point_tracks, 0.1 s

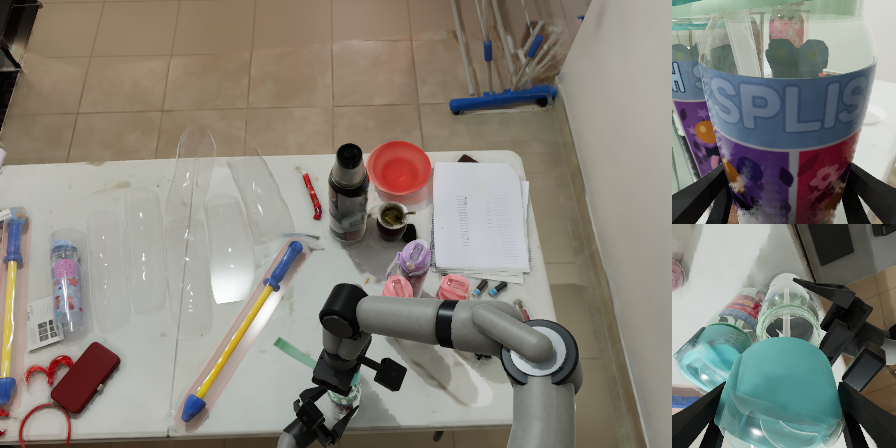R 12 262 1088, 2 49 87, -40 80 -44, 65. L 15 355 1237, 76 -54 37, 65 66 -37, 65. Camera 1354, -1 -48 -88
0: (341.8, 348.5, 0.984)
1: (351.7, 348.0, 1.107)
2: (333.0, 391.1, 1.069)
10: (297.7, 436.2, 1.192)
11: (357.0, 413.0, 1.221)
12: (329.8, 381.4, 1.252)

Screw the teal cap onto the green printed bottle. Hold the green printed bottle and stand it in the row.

0: (334.8, 348.5, 0.981)
1: (341.3, 356.7, 1.097)
2: (330.3, 381.9, 1.074)
10: (301.1, 437.4, 1.193)
11: (354.6, 407.7, 1.228)
12: (338.7, 389.1, 1.247)
